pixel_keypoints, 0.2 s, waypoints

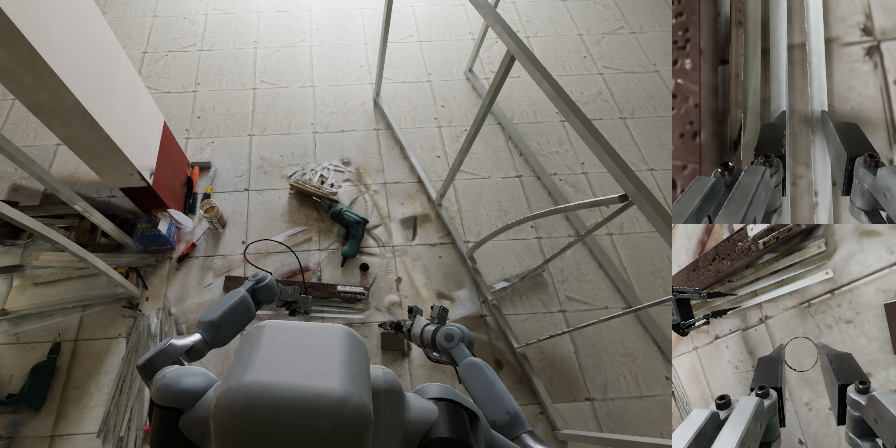R 154 338 1226, -55 10 83, 77 46 45, 23. L -102 328 1412, 46 42 78, -8 90 -44, 23. Camera 1428, 0 -44 -90

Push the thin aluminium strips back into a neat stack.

R572661500543650502550655498 L456617504473635505474622502
